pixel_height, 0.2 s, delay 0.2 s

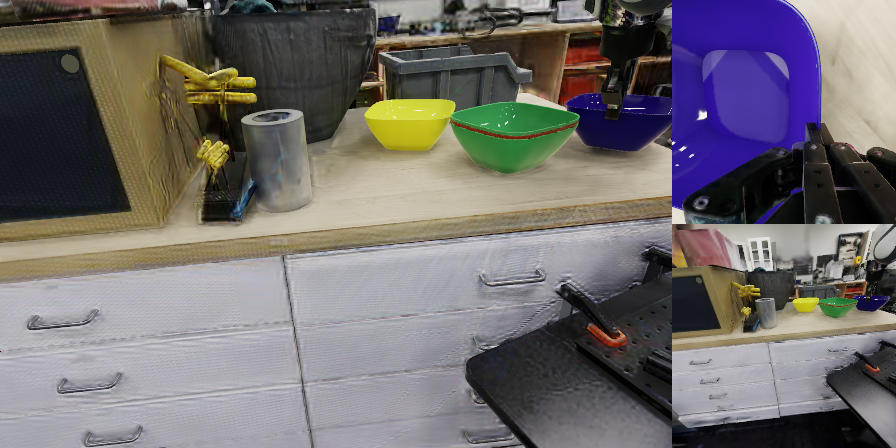R 507 222 785, 19 96 21, -64 28 -71, 3. Camera 320, -4 47 88, 100 7 0

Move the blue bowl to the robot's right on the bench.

R612119083502501498498
